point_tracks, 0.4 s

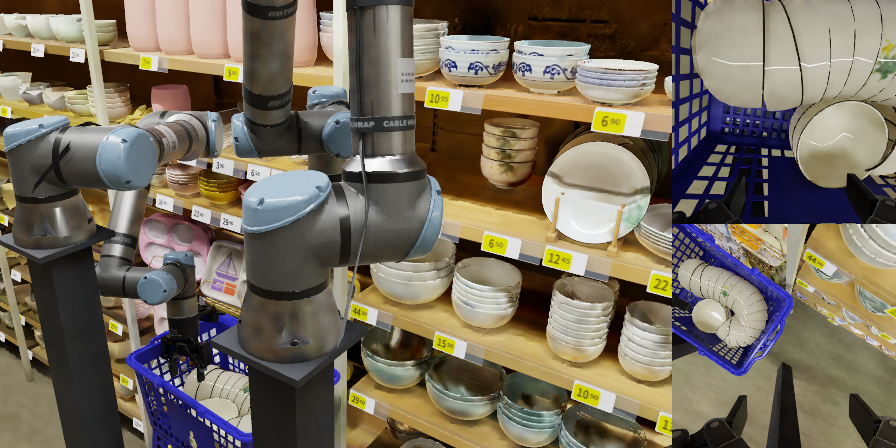R -16 50 1242, 0 92 39, 100 3 -7, 88. L -375 393 1546, 4 99 14, 86 4 -50, 88. Camera 485, 0 -93 -38
0: (327.9, 193.3, 1.196)
1: (302.1, 247.9, 1.246)
2: (354.7, 249.6, 1.238)
10: (184.4, 333.2, 1.529)
11: (203.9, 382.4, 1.519)
12: (172.4, 375.5, 1.573)

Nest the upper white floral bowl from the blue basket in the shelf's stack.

0: (307.9, 205.5, 1.273)
1: (282.7, 254.8, 1.326)
2: (332.1, 257.4, 1.322)
10: (184.5, 333.2, 1.529)
11: (203.9, 382.5, 1.519)
12: (172.3, 375.5, 1.572)
